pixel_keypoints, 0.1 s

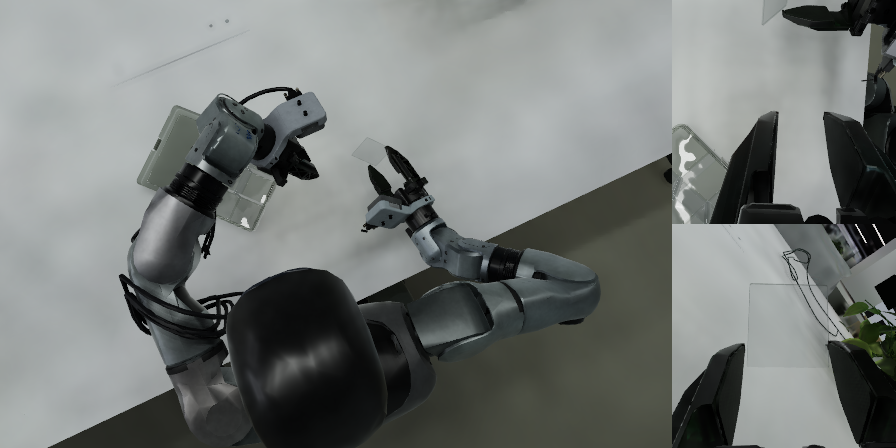R 77 -105 759, -52 -82 23, 49 -51 -70, 46. L -40 -86 686, 56 20 81, 41 78 -48, 26. Camera 846, 0 -12 -99

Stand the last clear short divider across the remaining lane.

R584491485531419463536407504 L418373500480434498467397502
